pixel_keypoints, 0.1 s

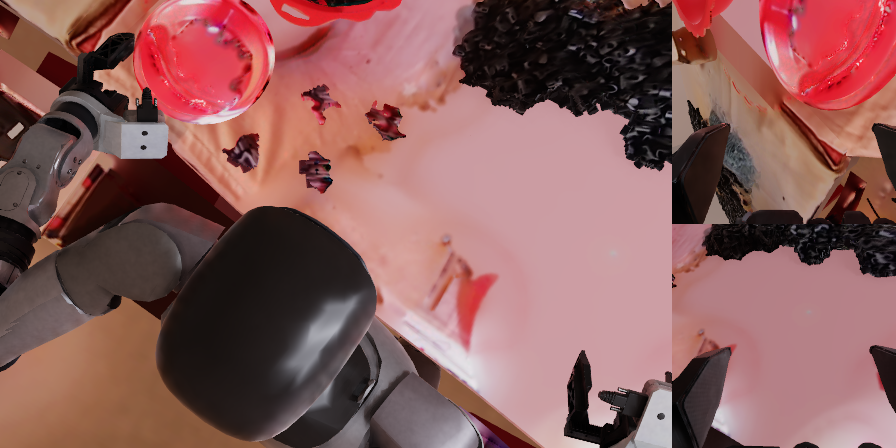R 277 141 871, 15 -68 72, 97 25 4, 81. L -237 -172 1026, 28 -60 75, -24 71 66, 81. Camera 1072, 0 -18 -98

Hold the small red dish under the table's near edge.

L243393508295369508313267510
